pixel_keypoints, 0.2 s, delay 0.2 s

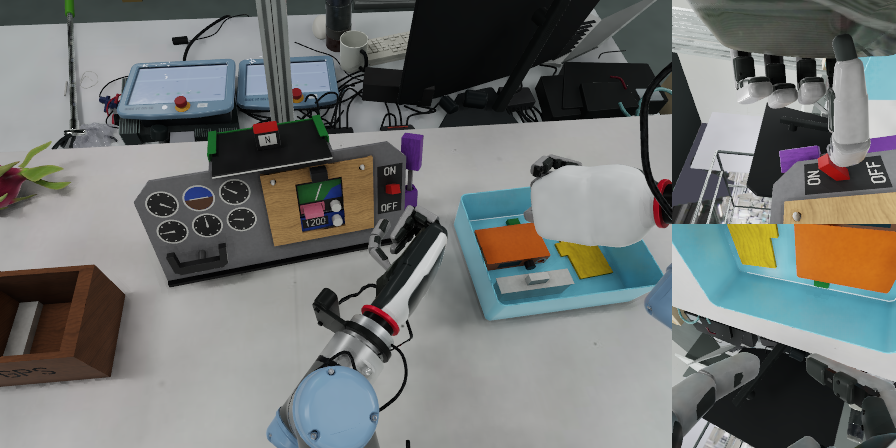R 370 -37 729, 26 -16 95, -93 23 29, 37, tips -6 78 237, -4 137 227, -24 81 150, -42 83 144, -64 89 139. L 100 0 746, -21 -60 78, 98 -19 11, 16, tips 6 98 228, 3 135 221, 19 91 151, 38 92 152, 53 88 141. Camera 794, 1 -53 -85

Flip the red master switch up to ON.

R739481500740460498700474502i500500500 L579590467568510473538519469t500496502i500503501m500500500
